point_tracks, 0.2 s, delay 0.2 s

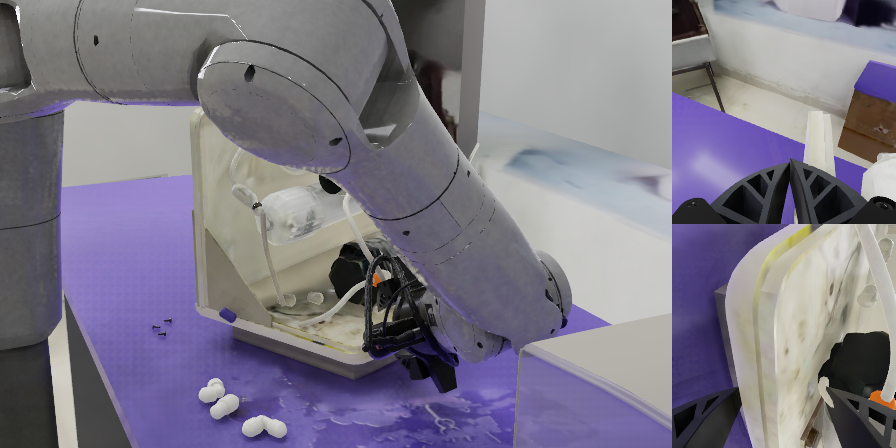R 71 118 981, -33 20 92, -35 -93 8, 49. L 33 -210 1240, 49 37 79, 79 20 -58, 10. Camera 468, 1 -95 -31
0: (444.1, 316.8, 0.870)
1: (408.3, 356.1, 0.978)
2: (387.2, 299.3, 0.984)
10: (316.9, 33.4, 1.145)
11: (367.4, 79.4, 1.232)
12: (350.5, 77.4, 1.249)

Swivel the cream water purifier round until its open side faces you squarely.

0: (441.4, 316.1, 0.870)
1: (405.9, 353.8, 0.978)
2: (386.0, 299.5, 0.984)
10: (318.8, 32.3, 1.146)
11: (367.4, 77.8, 1.234)
12: (356.4, 76.5, 1.246)
